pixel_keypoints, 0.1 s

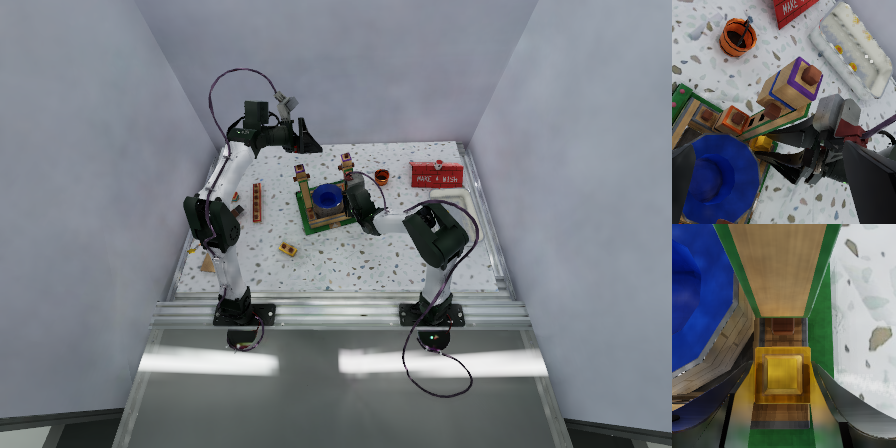R 60 -79 1055, -21 -47 86, 96 -26 9, 31. L -77 -250 896, 86 -17 48, 51 27 -82, 85. Camera 932, -5 -51 -86

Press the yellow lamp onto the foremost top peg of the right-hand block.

R524489497507471496524465497 L432386502474379531452376517
